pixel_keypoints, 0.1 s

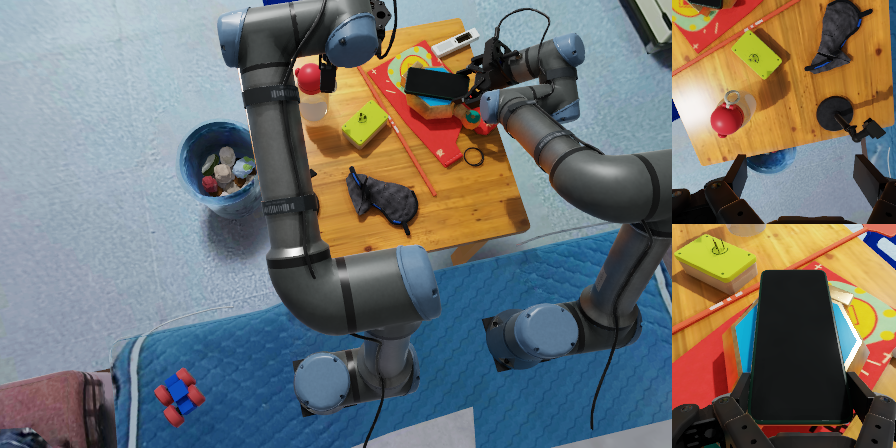R 323 -363 1384, -68 9 73, 19 -94 29, 80. L -18 -301 1021, -6 31 95, -1 95 -31, 88. Camera 1357, 0 -30 -95

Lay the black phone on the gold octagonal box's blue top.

R660278500618319501622277499 L494213500490308500491239500
